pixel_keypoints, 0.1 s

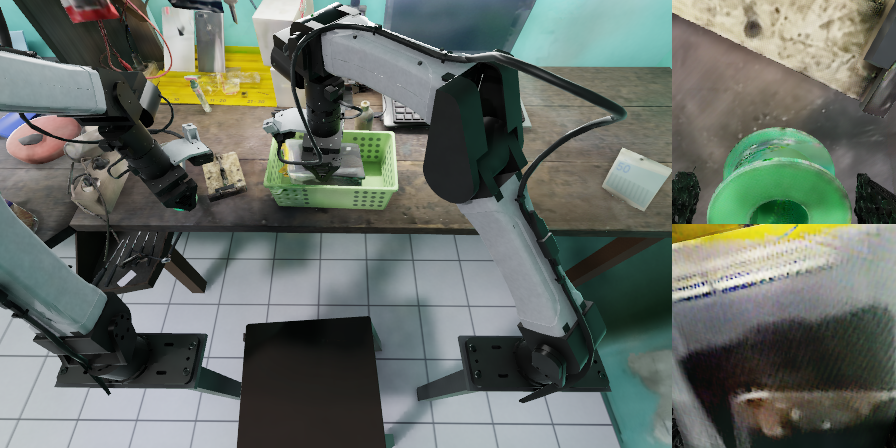R -22 -127 643, -2 49 87, 8 -87 49, 86. L -316 -59 658, 6 47 88, 70 60 -38, 76. Camera 551, 0 -52 -86

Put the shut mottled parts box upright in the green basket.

R487351546488439550492403521 L312402505359480504334440504
